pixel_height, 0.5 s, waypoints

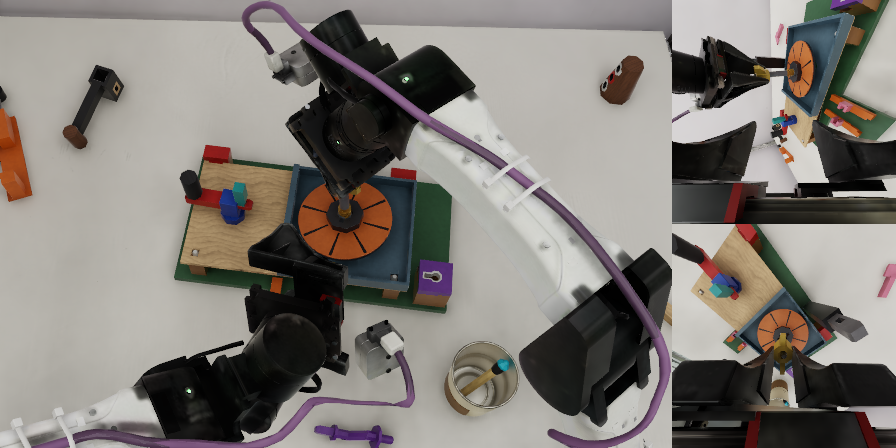R 36 698 408, -27 90 33, 75 -1 66, 27. L -17 702 294, 37 39 84, 7 89 -45, 91. Camera 863, 4 90 44, 100 -4 0

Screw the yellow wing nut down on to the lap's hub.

R343186146496500497473 L293267162500500500499
